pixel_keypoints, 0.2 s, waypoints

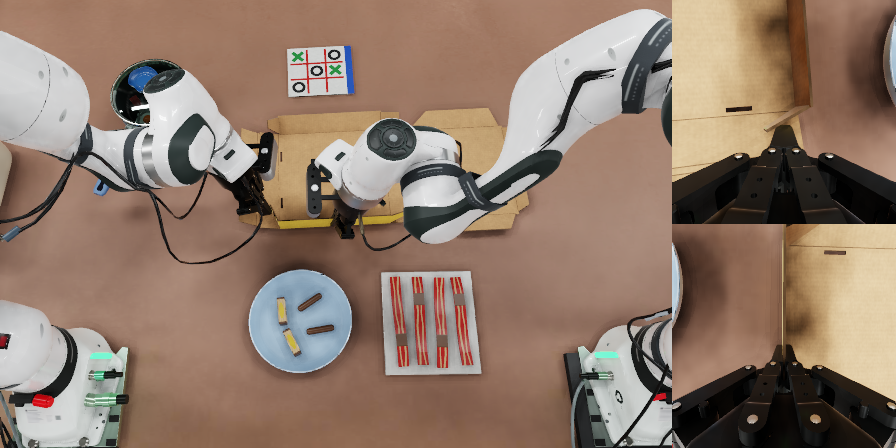R 2 -6 1076, -23 33 91, -5 -94 33, 4. L -146 -29 1067, 33 55 77, -4 82 -57, 0. Camera 1032, -1 -36 -93

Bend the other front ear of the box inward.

R516463500501502501500490499 L384410494415468495417460492
